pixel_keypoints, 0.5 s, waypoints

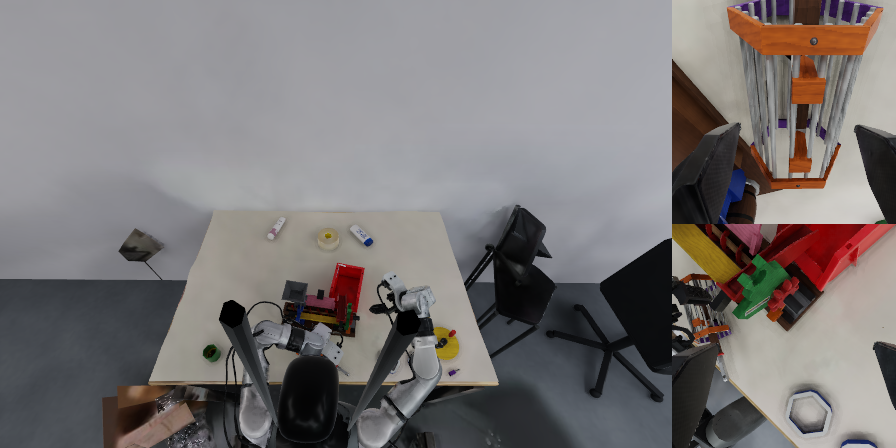R 145 260 878, -54 34 77, 74 -24 62, 82. L -72 432 942, -17 59 79, -52 63 -58, 66. Camera 1061, 1 -65 -76

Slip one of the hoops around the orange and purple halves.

R575636523538654520557631519 L484671478472704477488666484
